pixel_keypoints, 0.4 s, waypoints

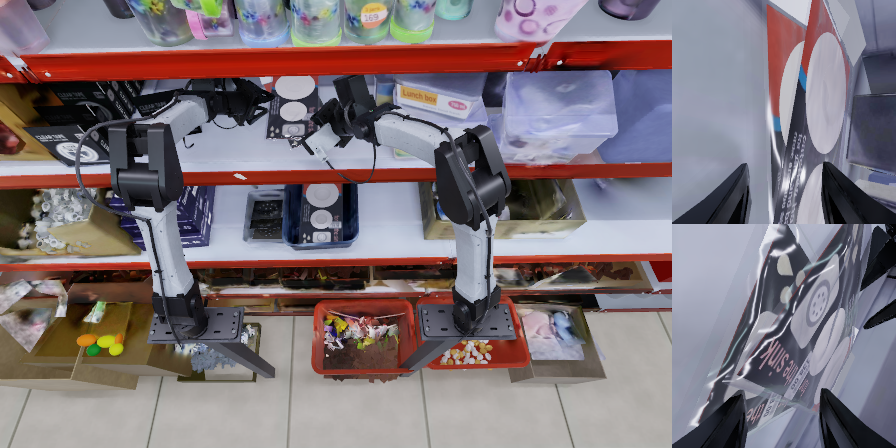R -41 -254 905, -56 -19 81, -57 -62 -54, 44. L -188 -329 960, 63 -25 73, 50 -59 -63, 44. Camera 1024, -2 -49 -87

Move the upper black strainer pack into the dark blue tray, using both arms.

R515346500492360495480332498 L386342468427318467421349469
